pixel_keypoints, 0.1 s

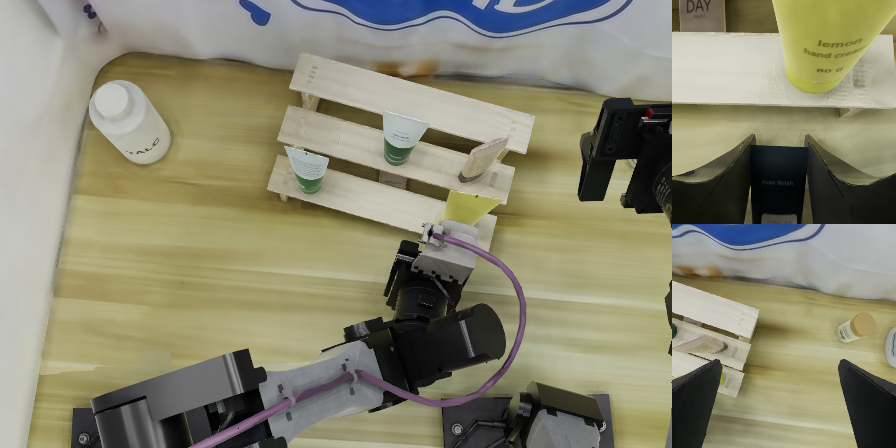R 275 -79 636, -2 -70 71, 100 -4 0, 87. L 115 43 889, 22 -71 67, 96 27 -3, 36. Camera 905, 0 -20 -98

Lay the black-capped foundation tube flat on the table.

R847510500 L575664500607558501570543500
